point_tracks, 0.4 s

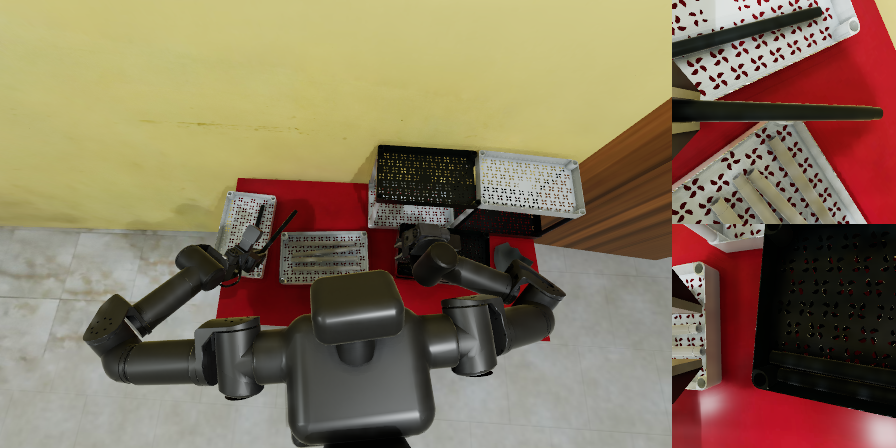R 211 93 1142, -25 30 92, -1 95 -31, 34. L -270 109 1214, 25 -6 97, 82 54 -18, 17. Camera 1290, -1 -31 -95
0: (416.4, 242.9, 1.031)
1: (399.2, 244.0, 1.150)
2: (400.0, 260.0, 1.133)
10: (242.1, 260.1, 1.098)
11: (263.7, 257.7, 1.210)
12: (255.6, 251.9, 1.217)

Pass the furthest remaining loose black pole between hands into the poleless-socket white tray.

0: (416.3, 242.8, 1.031)
1: (399.2, 243.9, 1.150)
2: (400.0, 259.9, 1.133)
10: (225.7, 259.7, 1.112)
11: (244.7, 253.3, 1.228)
12: (239.8, 251.2, 1.230)
